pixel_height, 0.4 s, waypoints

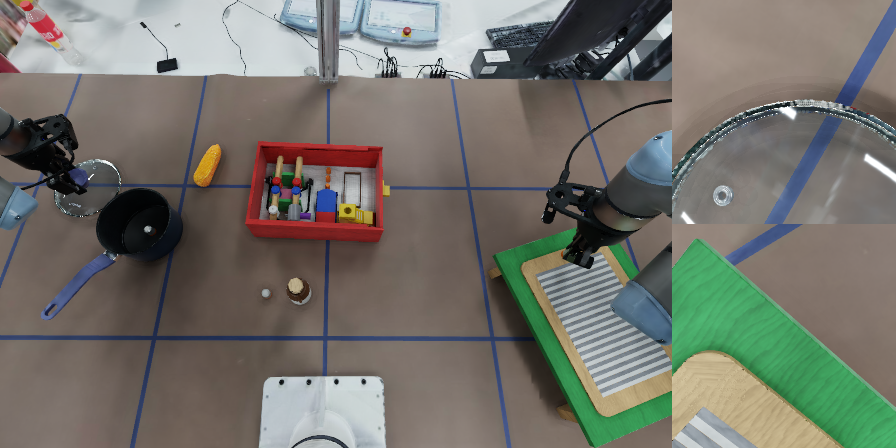R 504 634 181, 22 97 -13, 51 0 86, 20. L -656 728 395, 0 100 0, 50 0 -87, 63. Camera 788, 1 93 36, 100 -1 0

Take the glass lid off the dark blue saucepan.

R572253155500500500480 L081182053500501500460
